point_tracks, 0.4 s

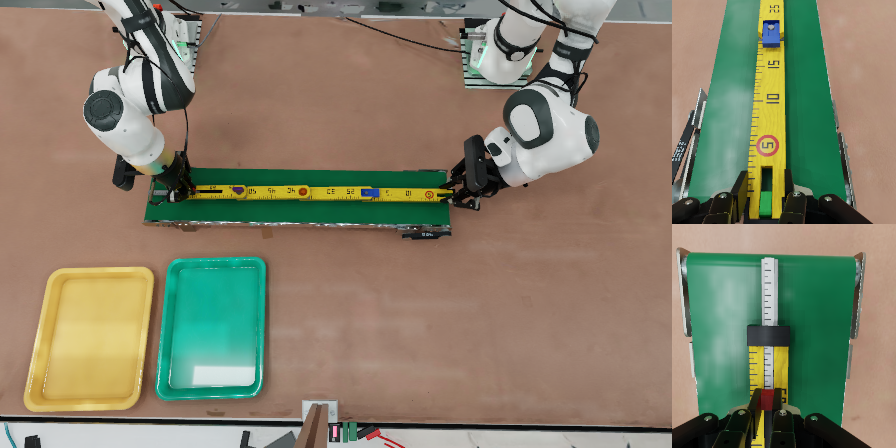R -366 -88 1007, 6 30 95, 1 -95 30, 14. L 276 -76 1013, -56 25 79, 2 -95 31, 34. Camera 1036, 1 -32 -95
0: (168.3, 168.4, 0.893)
1: (189.3, 195.3, 1.002)
2: (191.0, 182.8, 1.012)
10: (486.1, 177.5, 0.919)
11: (444.7, 183.9, 1.022)
12: (446.1, 203.6, 1.005)

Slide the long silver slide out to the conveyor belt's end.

0: (165.1, 165.2, 0.887)
1: (186.3, 190.4, 0.998)
2: (187.3, 183.0, 1.004)
10: (486.0, 177.6, 0.919)
11: (445.1, 190.0, 1.017)
12: (445.6, 197.5, 1.011)
